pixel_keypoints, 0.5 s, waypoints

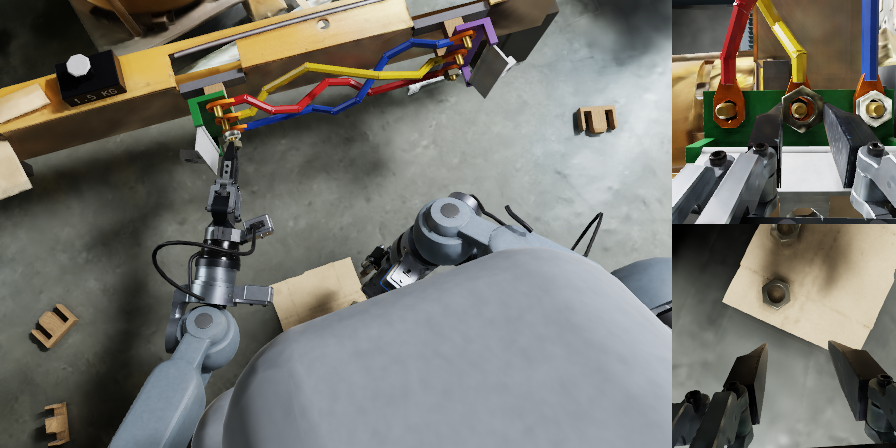R 66 113 1134, -32 34 89, -74 -67 -1, 42. L -165 -116 958, 9 -98 17, 0 17 99, 25. Camera 1206, 0 -17 -98

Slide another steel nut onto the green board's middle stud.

R552572508541619504519590508 L388501501398394489396388514
